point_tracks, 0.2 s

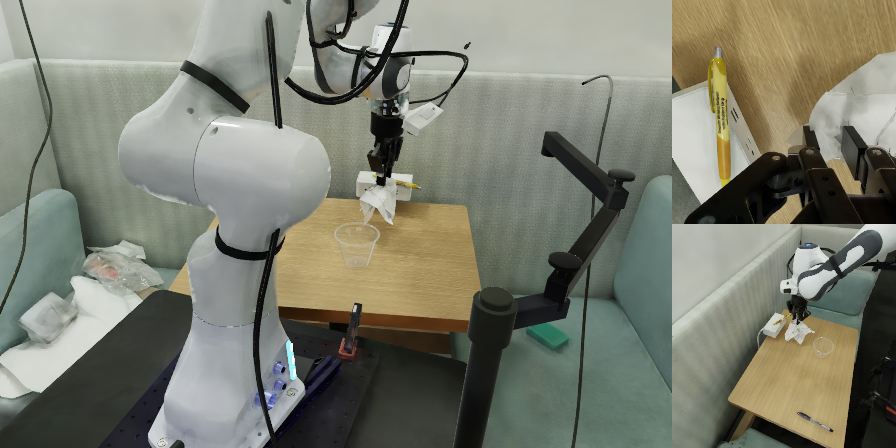R 114 -108 1272, 0 85 52, -52 45 -73, 24. Camera 679, 0 -87 -50
0: (386.7, 130.1, 1.210)
1: (388.4, 174.6, 1.288)
2: (379.9, 181.8, 1.256)

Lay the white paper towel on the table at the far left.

0: (369.0, 124.4, 1.195)
1: (369.7, 172.3, 1.262)
2: (365.3, 175.3, 1.248)
